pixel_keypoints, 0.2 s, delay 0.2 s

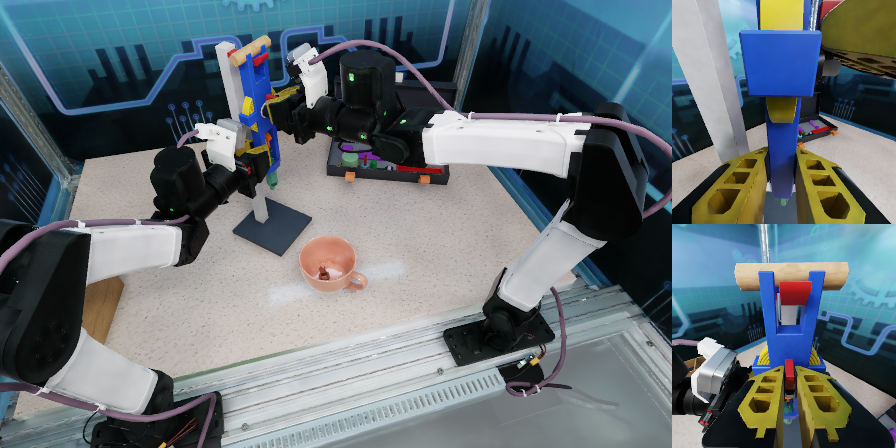R -103 -201 637, -86 -31 40, 50 -66 55, 9. L -143 -140 704, 51 -66 56, 86 38 -33, 22. Camera 694, 0 -66 -75

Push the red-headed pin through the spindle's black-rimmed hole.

R500340496432327492445310501 L379445500428390505420385495
